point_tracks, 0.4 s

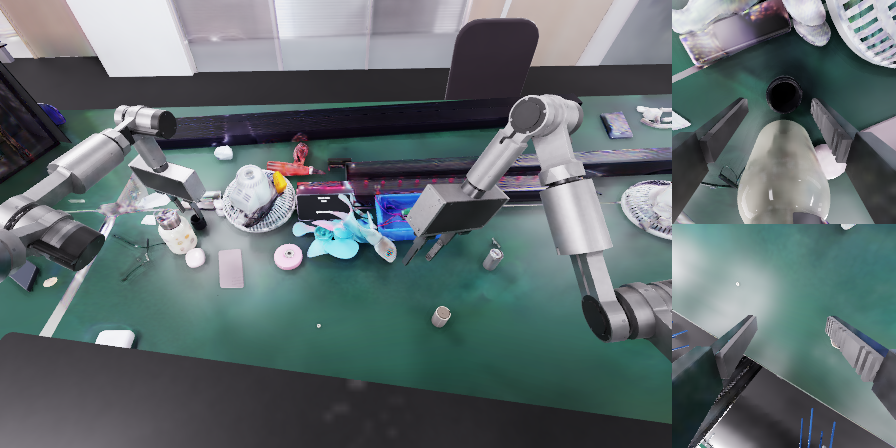R 164 65 631, -31 68 66, 87 -8 49, 55. L -404 -34 889, 3 57 82, 93 28 -23, 52. Base. Head 8 52. Camera 740, 0 -62 -78
0: (453.1, 214.4, 0.551)
1: (404.9, 259.7, 0.612)
2: (433.2, 254.8, 0.649)
10: (171.1, 182.7, 0.790)
11: (201.5, 215.3, 0.880)
12: (180.0, 208.1, 0.897)
base: (0.000, 0.000, 0.000)
head: (0.139, 0.906)

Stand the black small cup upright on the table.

0: (453.2, 214.5, 0.551)
1: (404.7, 259.8, 0.612)
2: (433.4, 254.8, 0.649)
10: (173.0, 185.4, 0.797)
11: (203.1, 217.6, 0.888)
12: (181.4, 210.6, 0.904)
head: (0.138, 0.904)
